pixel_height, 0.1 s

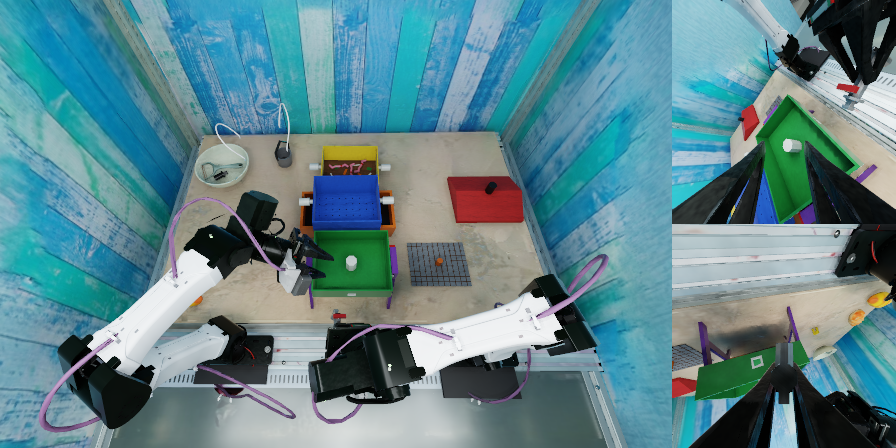R -8 676 129, -32 80 51, -94 -33 -7, 15. L -39 615 248, 88 47 -11, -43 66 -61, 41. Camera 852, -2 87 49, 100 2 0

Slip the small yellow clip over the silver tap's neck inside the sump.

R352324156522511481485 L314259242482478510501
